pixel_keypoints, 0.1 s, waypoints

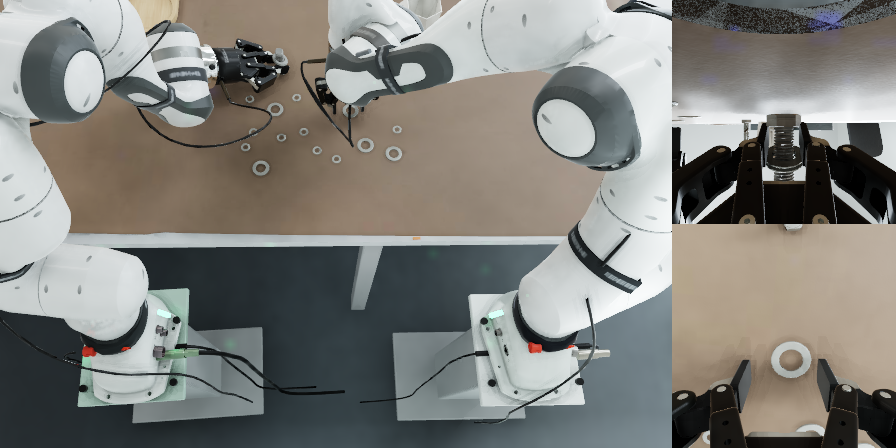R 27 -253 1144, -2 38 93, 99 -10 6, 58. L -125 -360 1183, 82 -20 54, -42 -85 32, 31. Camera 985, 2 -37 -93

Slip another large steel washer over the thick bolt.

R516279513495332513534329512 L397268505444261500447271509
